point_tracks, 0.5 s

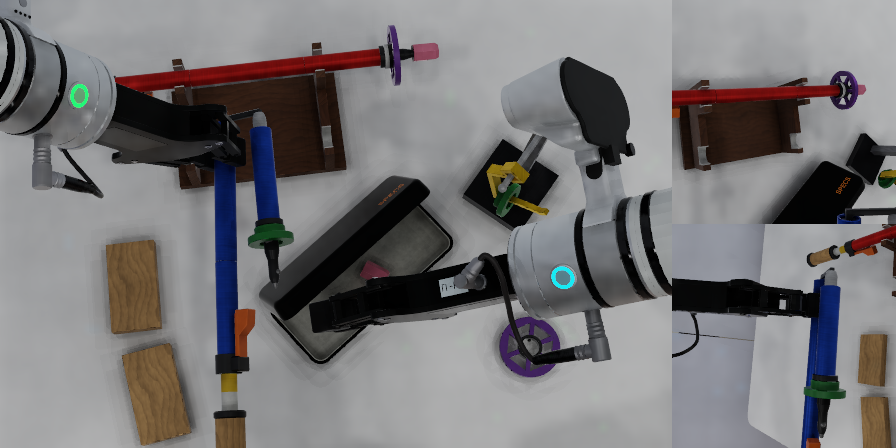R 1 60 698, -82 22 53, 56 7 83, 17. L -81 -49 741, 50 14 86, 87 -13 -48, 15. Camera 924, 0 -26 -97
0: (503.0, 279.6, 0.634)
1: (322.0, 315.6, 0.683)
2: (353.4, 315.5, 0.714)
10: (100.9, 112.5, 0.638)
11: (240.0, 148.7, 0.732)
12: (199.3, 156.6, 0.749)

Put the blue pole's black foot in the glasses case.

0: (515.0, 248.9, 0.647)
1: (376.6, 285.5, 0.732)
2: (396.7, 277.4, 0.745)
10: (100.9, 112.5, 0.638)
11: (231.2, 150.4, 0.736)
12: (207.7, 155.0, 0.746)
